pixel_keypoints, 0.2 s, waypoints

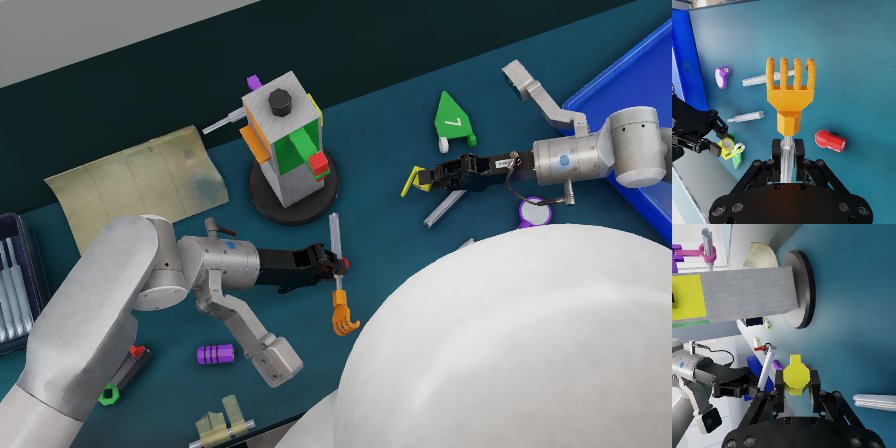R 127 -59 1007, -94 13 31, 34 23 91, 21. L -3 58 957, 73 7 68, -62 48 62, 11. Camera 1034, 0 -27 -96

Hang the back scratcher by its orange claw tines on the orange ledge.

R687413500594431510597437491 L392563504473571490480555498
